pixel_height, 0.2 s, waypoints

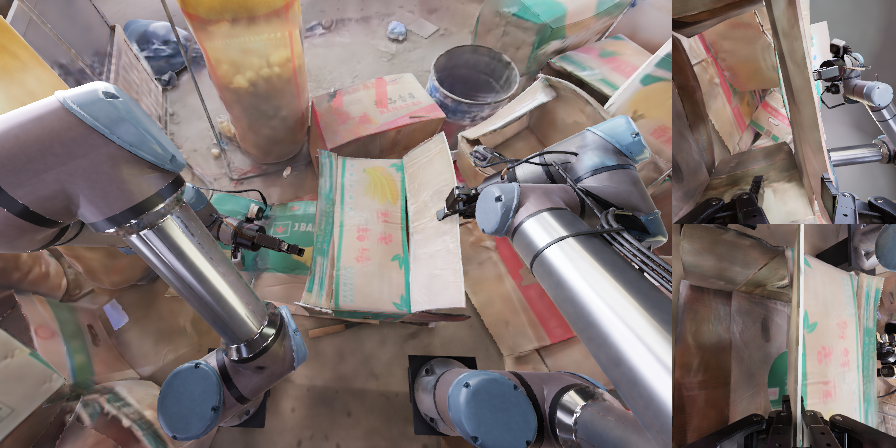R 238 565 285, -57 82 3, -82 -58 6, 5. L -110 684 240, 94 -6 -32, -14 -97 -22, 55. Camera 945, -1 91 42, 100 1 0

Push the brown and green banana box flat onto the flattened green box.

R443215380500500500495 L297243276495491503499
